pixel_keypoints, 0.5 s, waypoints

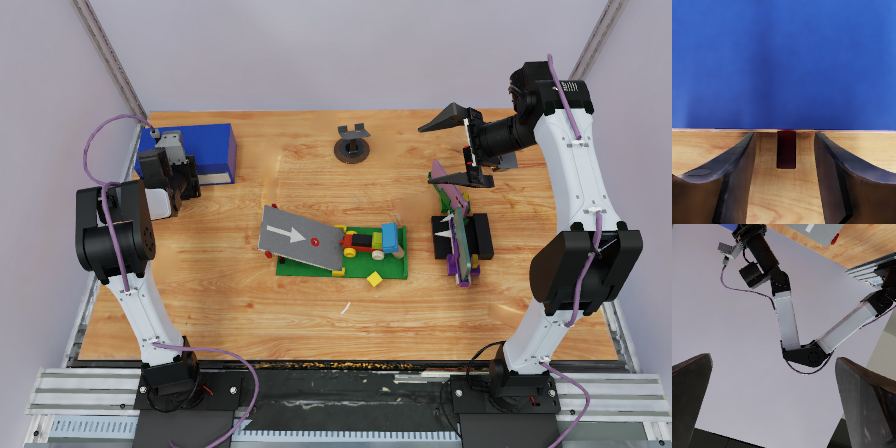R 165 -122 821, -74 20 65, 13 98 -15, 90. L -371 -103 1164, -4 -41 91, 100 -6 1, 39. Camera 958, -2 -52 -85

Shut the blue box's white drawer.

R658364500588351500598444499 L336479468371456475331460475
